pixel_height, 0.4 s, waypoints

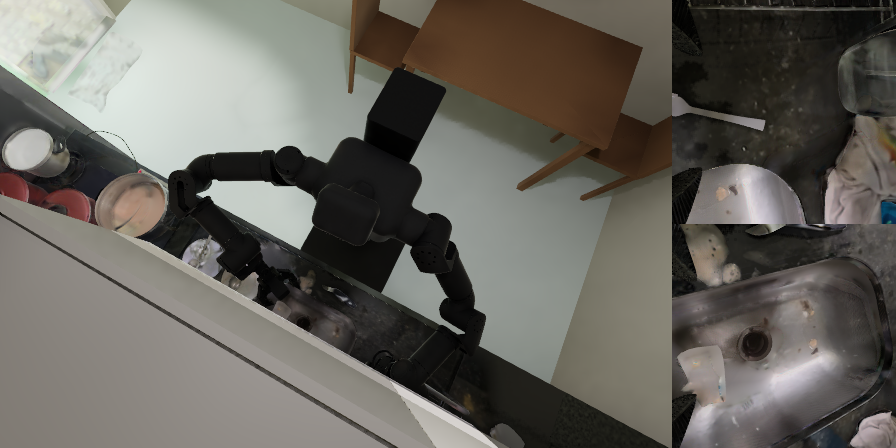R -203 1265 22, 25 88 -41, -73 -11 -67, 95. L 91 1308 -292, -25 92 -31, -77 0 63, 95. Camera 1357, 0 97 25, 100 0 0

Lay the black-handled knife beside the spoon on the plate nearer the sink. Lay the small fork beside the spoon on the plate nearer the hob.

R326297070519482508499 L360381049500500500500
